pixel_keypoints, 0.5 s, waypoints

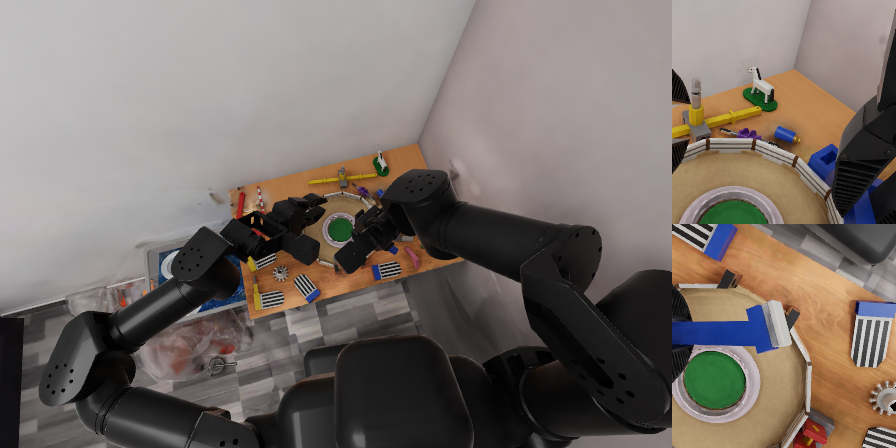R 63 39 777, -18 24 95, -68 -73 6, 14. L -41 -48 798, 59 -34 73, -17 83 53, 23. Camera 908, -1 -31 -95

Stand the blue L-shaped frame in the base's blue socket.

R540507500528528500523519499 L450593442491560427498551397
